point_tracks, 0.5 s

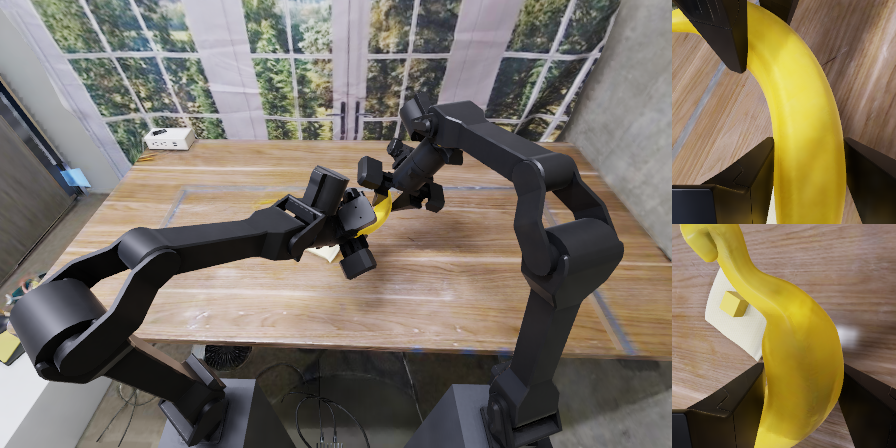R 100 -41 687, -41 49 77, 91 28 31, 32. L 48 8 666, 53 -2 85, 40 88 -24, 29. Camera 626, -2 -68 -73
0: (416.8, 170.1, 0.595)
1: (372.3, 201.0, 0.679)
2: (393.2, 208.3, 0.695)
10: (326.8, 230.0, 0.565)
11: (363.9, 238.6, 0.661)
12: (354.0, 217.7, 0.672)

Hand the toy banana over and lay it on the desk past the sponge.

0: (417.0, 169.9, 0.595)
1: (378.9, 203.2, 0.684)
2: (387.0, 206.1, 0.690)
10: (326.9, 229.9, 0.565)
11: (361.1, 232.3, 0.664)
12: (357.0, 223.8, 0.668)
